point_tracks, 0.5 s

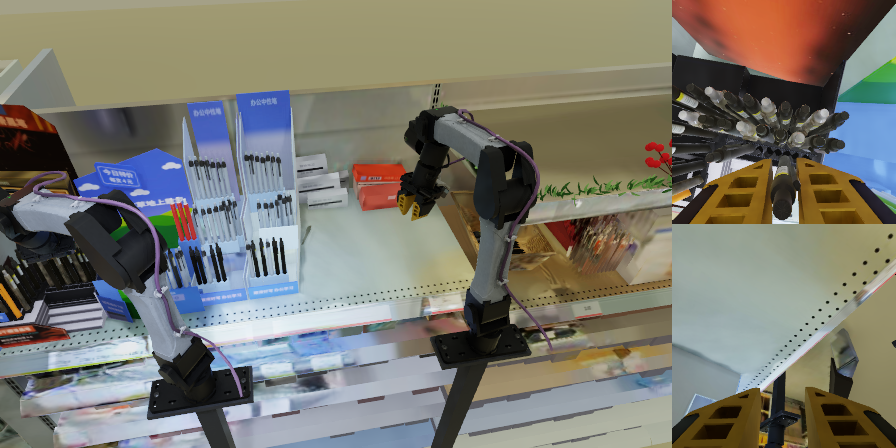R 184 -26 1083, -25 84 48, 68 51 -53, 22. L -612 57 975, -22 27 94, 93 -25 28, 10. Camera 1004, 0 -76 -66
0: (427.6, 169.8, 1.025)
1: (404.1, 209.3, 1.094)
2: (417.1, 217.7, 1.072)
10: (37.6, 236.7, 0.863)
11: (67.8, 247.9, 0.979)
12: (52.9, 251.4, 0.971)

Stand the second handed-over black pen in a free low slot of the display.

0: (427.6, 169.8, 1.025)
1: (403.9, 209.2, 1.094)
2: (417.1, 217.7, 1.072)
10: (40.9, 241.4, 0.870)
11: (67.7, 252.3, 0.985)
12: (57.9, 254.6, 0.980)
